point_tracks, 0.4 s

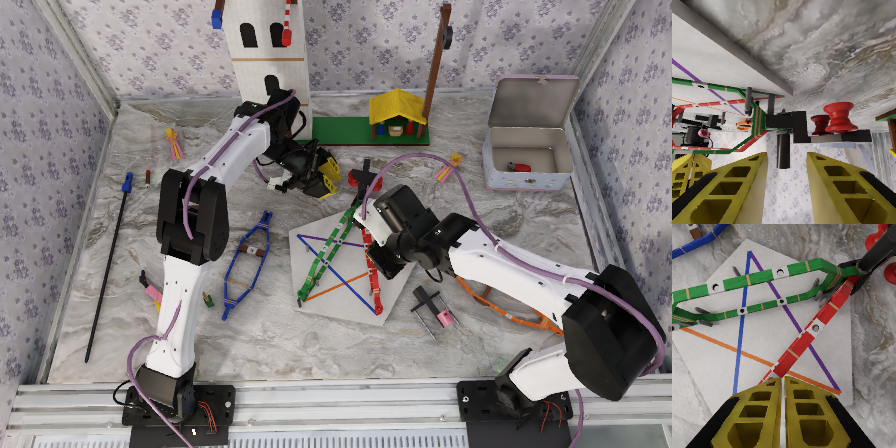R 80 52 945, -35 12 93, 68 -65 34, 0. L -4 -85 1037, 75 45 49, 18 -84 51, 27. Camera 953, -2 -49 -87
0: (408.4, 246.3, 0.834)
1: (374.4, 254.6, 0.942)
2: (381.2, 247.6, 0.948)
10: (288.9, 154.2, 0.978)
11: (336.0, 175.1, 1.049)
12: (332.0, 192.9, 1.025)

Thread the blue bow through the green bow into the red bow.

0: (410.0, 236.4, 0.806)
1: (372.3, 242.5, 0.912)
2: (379.3, 235.4, 0.919)
10: (290.1, 149.5, 0.961)
11: (341.4, 169.0, 1.023)
12: (336.6, 187.9, 1.000)
